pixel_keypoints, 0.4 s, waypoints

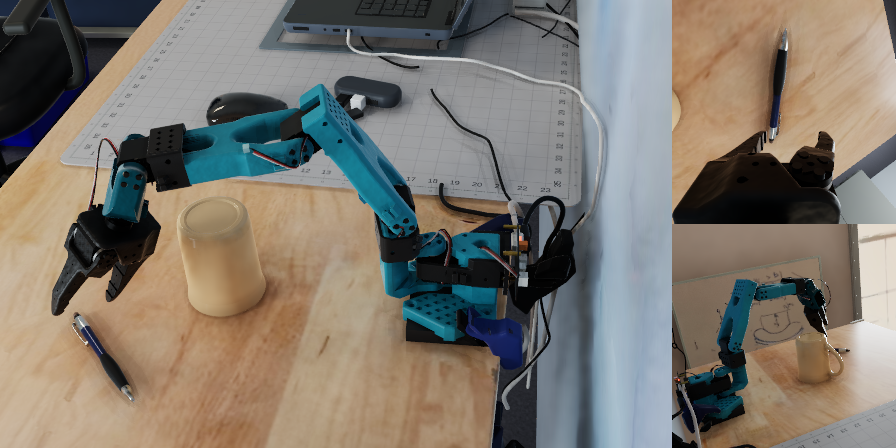R -222 67 778, -33 76 56, -71 19 -68, 45. Camera 596, -7 -77 -63

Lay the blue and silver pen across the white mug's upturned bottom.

R269491501281632494228654510
